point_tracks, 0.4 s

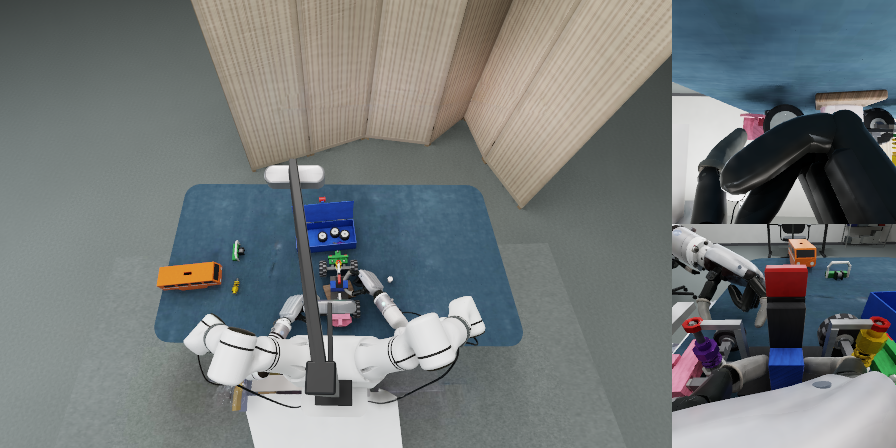R 38 239 1243, -93 20 30, -3 -87 49, 30, tips -1 94 125, -16 120 152, -14 79 81, -30 80 71, -46 83 61. L -74 330 1228, 91 19 38, -3 -87 49, 70, tips 3 76 138, 18 140 150, 18 80 81, 34 81 71, 54 79 71. Camera 1288, -1 -48 -88
0: (375.6, 280.8, 1.206)
1: (346.0, 291.5, 1.231)
2: (345.5, 279.3, 1.255)
3: (-0.001, 0.094, 0.125)
4: (-0.016, 0.120, 0.152)
5: (-0.014, 0.079, 0.081)
6: (-0.030, 0.080, 0.071)
7: (-0.046, 0.083, 0.061)
10: (286.8, 307.1, 1.182)
11: (316.9, 298.3, 1.250)
12: (316.8, 321.8, 1.206)
13: (0.003, 0.076, 0.138)
14: (0.018, 0.140, 0.150)
15: (0.018, 0.080, 0.081)
16: (0.034, 0.081, 0.071)
17: (0.054, 0.079, 0.071)

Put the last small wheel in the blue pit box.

0: (375.5, 281.5, 1.208)
1: (345.9, 288.5, 1.240)
2: (345.6, 283.6, 1.250)
4: (-0.016, 0.120, 0.151)
10: (290.7, 307.5, 1.187)
11: (320.5, 298.9, 1.254)
12: (320.5, 321.8, 1.211)
16: (0.033, 0.081, 0.071)
